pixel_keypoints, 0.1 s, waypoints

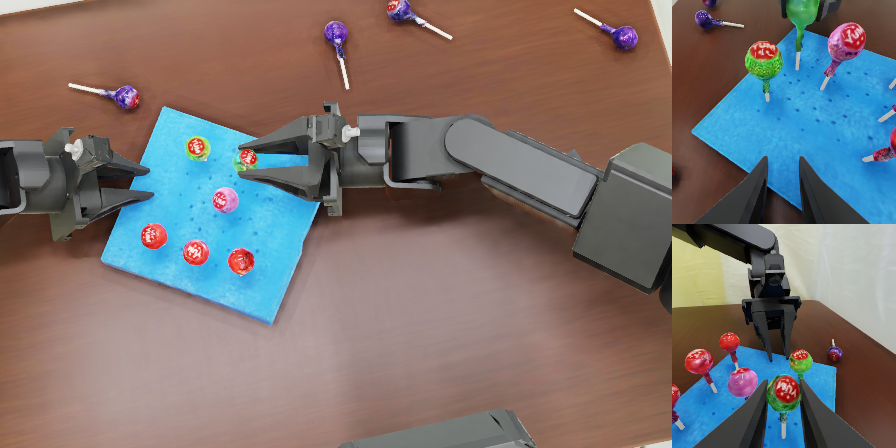R -86 -63 1015, -100 2 9, 0 -97 22, 24. L -207 -42 1065, 80 -3 60, 20 95 -22, 24. Camera 1055, 0 -24 -97

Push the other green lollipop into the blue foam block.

R534406513417426514417398509 L195444501308470502303417501
